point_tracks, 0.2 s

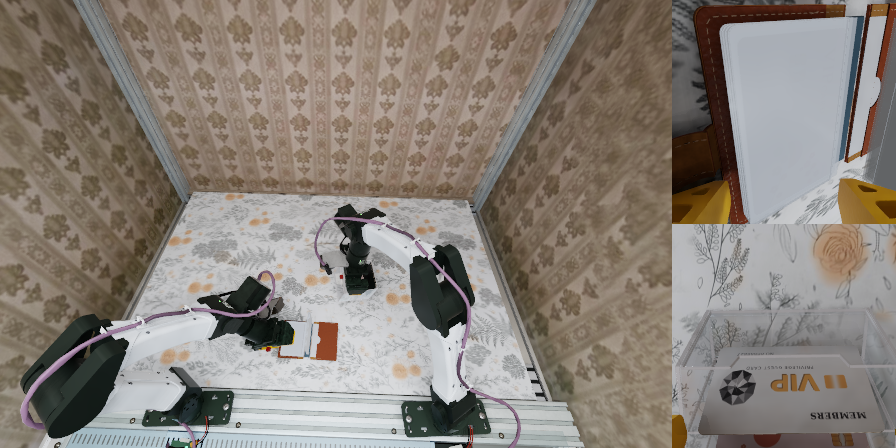R 43 153 884, -15 65 74, -12 -76 64, 92. L -141 315 790, 56 57 61, 83 -33 -45, 47. Camera 837, 1 -65 -76
0: (358.4, 251.8, 0.794)
1: (353.2, 292.2, 0.847)
2: (347.6, 259.6, 0.920)
10: (250.0, 326.0, 0.717)
11: (292.6, 340.2, 0.775)
12: (273.7, 344.1, 0.805)

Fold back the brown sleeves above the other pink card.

0: (358.1, 247.6, 0.784)
1: (353.0, 289.0, 0.836)
2: (347.2, 255.9, 0.909)
10: (250.0, 326.0, 0.717)
11: (292.7, 340.1, 0.774)
12: (273.7, 344.1, 0.805)
